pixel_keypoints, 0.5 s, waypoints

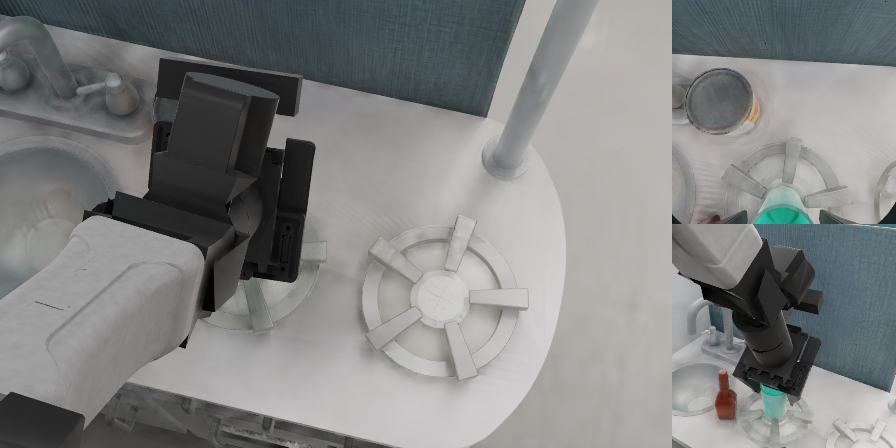R -78 13 795, 8 -20 98, 99 15 -5, 62. Camera 820, 0 -30 -95

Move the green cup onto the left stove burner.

R363607433339527443453553443
